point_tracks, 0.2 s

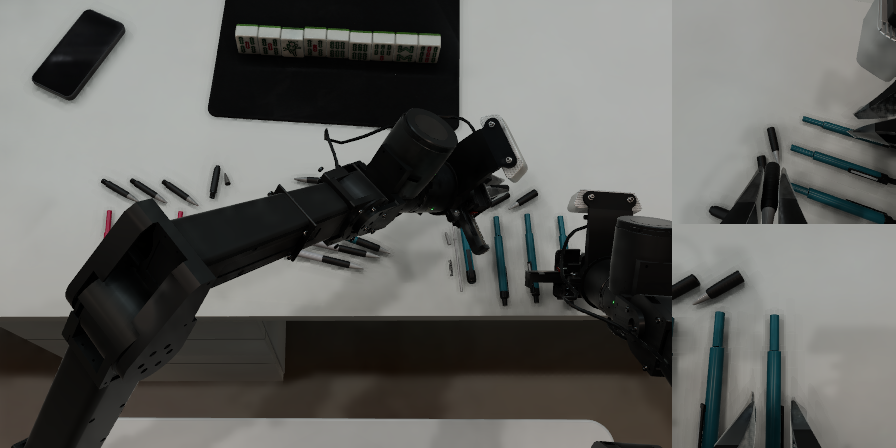R 308 48 863, -2 -21 98, 100 1 2, 23. L 196 -44 833, 80 -3 60, 31 87 -37, 10. Camera 850, 0 -37 -93
0: (615.3, 290.1, 0.746)
1: (559.4, 261.0, 0.863)
2: (592.4, 261.3, 0.863)
10: (424.3, 188.2, 0.760)
11: (498.6, 198.7, 0.827)
12: (488.9, 178.1, 0.838)

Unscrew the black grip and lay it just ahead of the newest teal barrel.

0: (638.4, 298.0, 0.710)
1: (576.9, 276.3, 0.830)
2: (612.1, 276.5, 0.830)
10: (436.6, 189.7, 0.767)
11: (506.5, 190.8, 0.837)
12: (499.2, 177.4, 0.844)
